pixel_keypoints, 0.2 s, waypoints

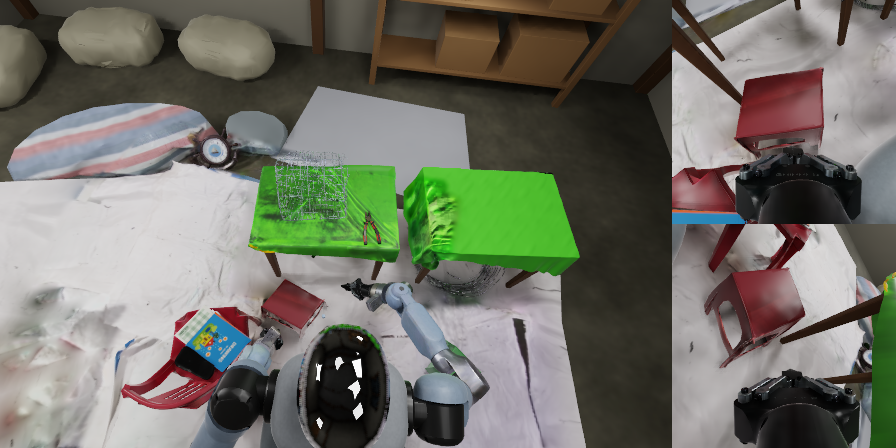R 28 267 1460, -69 0 73, -31 -90 -30, 0. L -233 430 1371, 8 -1 100, 81 58 -6, 0. Camera 1773, 1 -47 -88

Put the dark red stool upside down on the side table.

R523599507504598508502592508 L437676510447663509443659509
